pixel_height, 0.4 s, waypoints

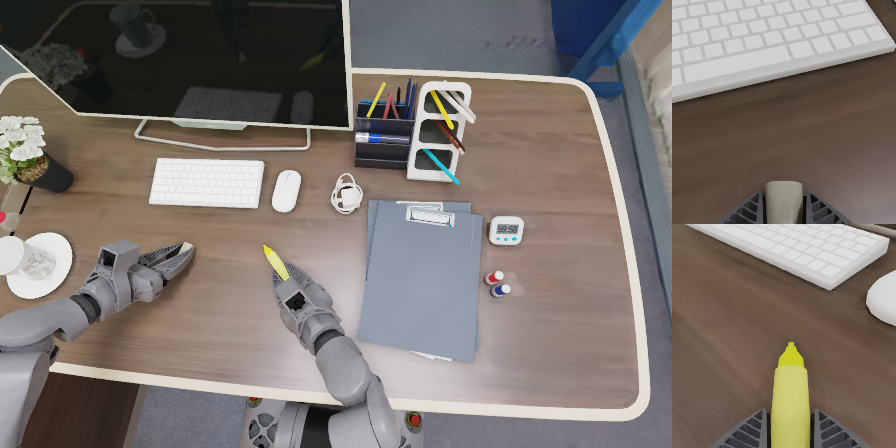R -183 766 150, -50 60 63, 79 0 62, 23. L -424 763 202, 25 76 60, 93 0 -38, 22. Base. Camera 787, -8 94 32, 100 8 0

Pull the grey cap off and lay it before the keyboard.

R282272019500500500523 L183252023499500500524
